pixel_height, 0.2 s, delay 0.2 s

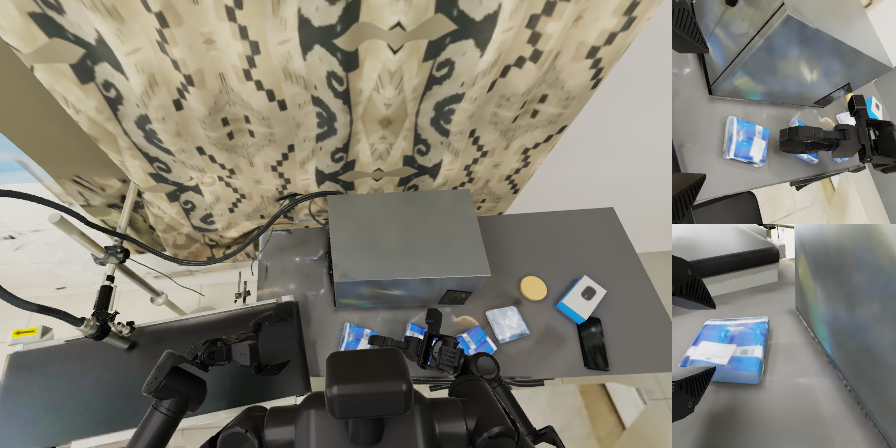R 101 1224 236, -74 62 24, 59 78 -20, 56. L -151 1059 221, 72 62 32, 5 41 -91, 106. Camera 1298, -2 87 49, 100 2 0

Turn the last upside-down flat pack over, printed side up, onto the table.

R388343142507500520529 L291338239500500500499
